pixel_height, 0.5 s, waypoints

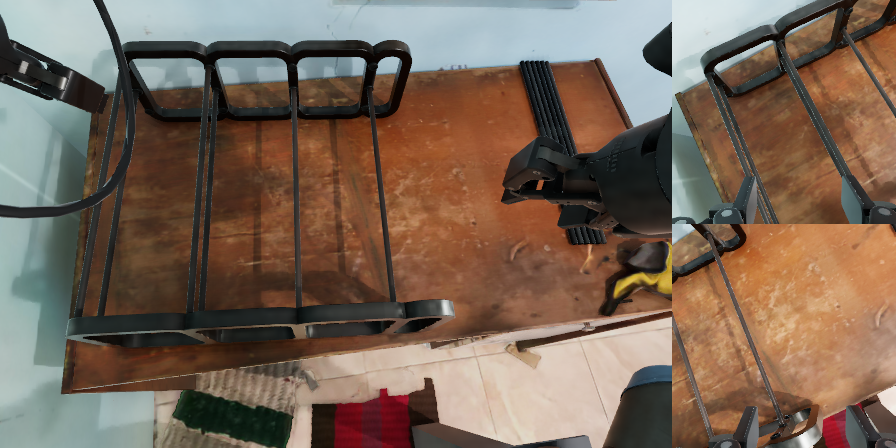R 217 348 166, -8 96 28, 93 17 -32, 59. L -258 346 284, 8 92 39, 93 7 -36, 59. Camera 728, 5 93 38, 100 -5 0

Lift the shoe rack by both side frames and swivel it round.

R382264315467555528501 L182041318489559509499
